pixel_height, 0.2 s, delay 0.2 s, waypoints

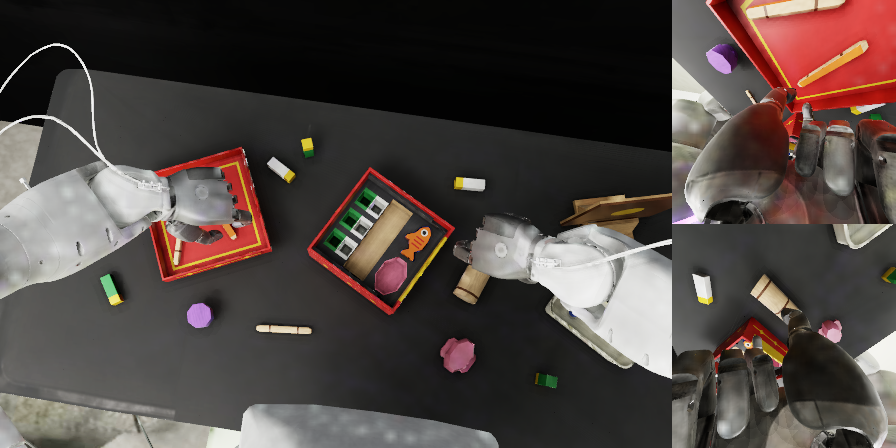R 244 929 133, 14 97 22, 84 0 -54, 53, tips -55 -63 199, -52 -127 199, -26 -77 96, -8 -80 90, 10 -87 79. L -179 955 176, 8 99 -11, 83 0 56, 21, tips -45 81 192, -44 109 192, -25 79 99, -6 81 93, 14 87 84. Camera 1030, 0 98 19, 100 0 0

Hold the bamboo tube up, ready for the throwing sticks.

R497257101500495500502t500500500i500500500r500500500 L227229075500500500501t501501499i500499500
